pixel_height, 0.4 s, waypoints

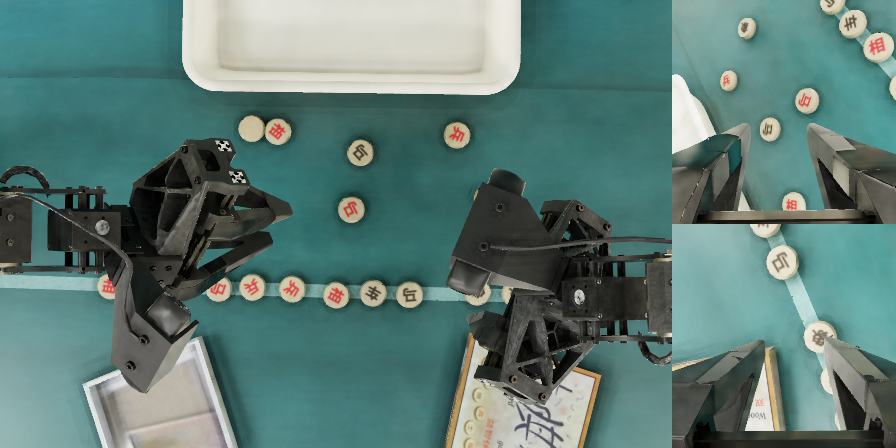R 118 789 -18, -45 89 -3, 41 23 88, 32. L -59 751 38, 80 60 3, -46 64 -61, 30. Camera 863, -1 100 5, 100 1 0

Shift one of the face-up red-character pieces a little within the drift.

R502299105487510560499 L279166074504494556499
